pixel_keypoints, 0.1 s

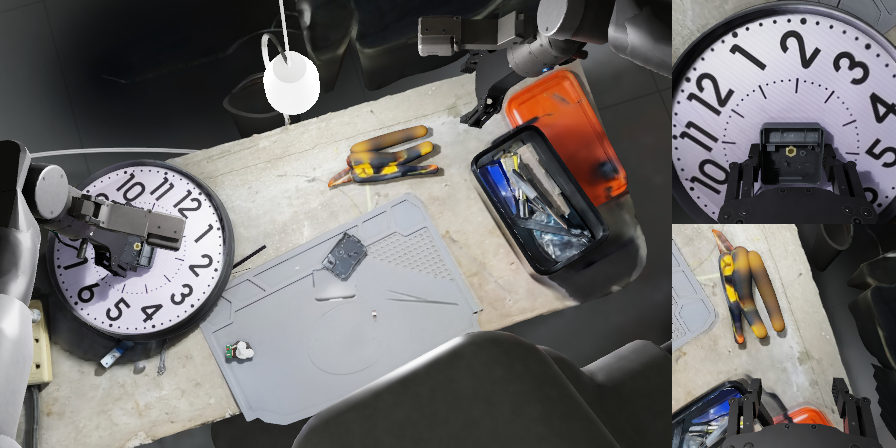R 178 -175 1190, -33 19 92, 4 -98 21, 65. L -277 29 1223, 26 26 93, -21 96 -21, 56. Camera 1243, 0 -21 -98

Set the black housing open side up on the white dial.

R678258500631353500632259500 L255497500296552503304510497
